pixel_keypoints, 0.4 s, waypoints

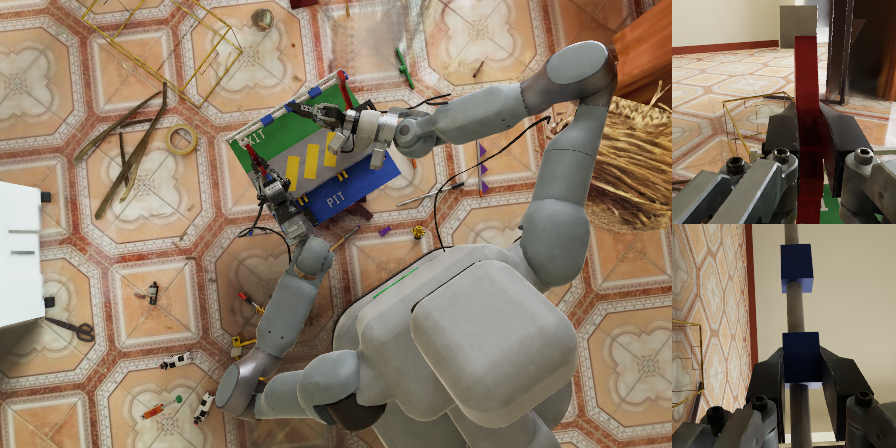R -103 -271 1033, -97 -25 0, 2 -5 -100, 20. L -205 -173 1104, -51 -86 3, 86 -51 4, 12. Camera 1533, 0 -5 -100

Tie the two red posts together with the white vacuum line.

R506348510457332503456328522 L442458500422393500413400500
